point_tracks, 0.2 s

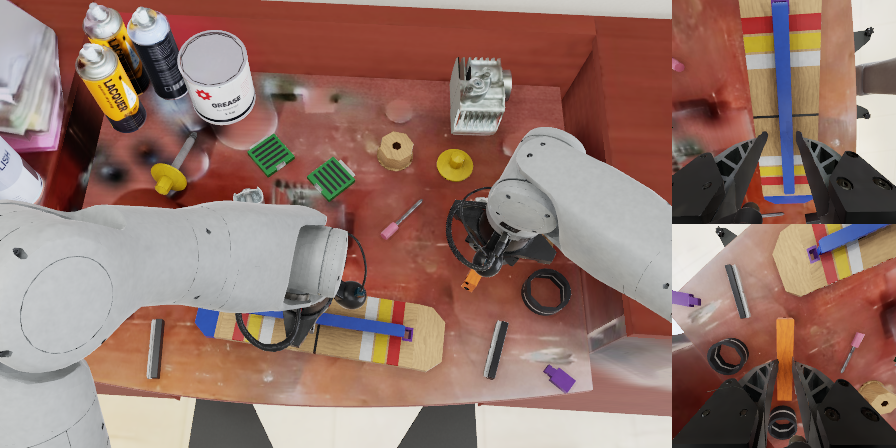R 223 48 919, 0 37 93, -86 -48 19, 18. L -39 125 924, 0 35 94, -20 92 -34, 41. Camera 972, 0 -38 -93
0: (505.9, 226.2, 0.808)
1: (496.7, 262.2, 0.916)
2: (473.9, 249.9, 0.923)
10: (306.5, 287.0, 0.812)
11: (305.3, 326.7, 0.914)
12: (314.1, 287.5, 0.935)

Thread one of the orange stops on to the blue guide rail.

0: (505.8, 226.4, 0.808)
1: (491.3, 259.3, 0.917)
2: (479.2, 252.8, 0.921)
10: (282.8, 277.6, 0.816)
11: (281.8, 314.1, 0.922)
12: (294.6, 275.2, 0.939)
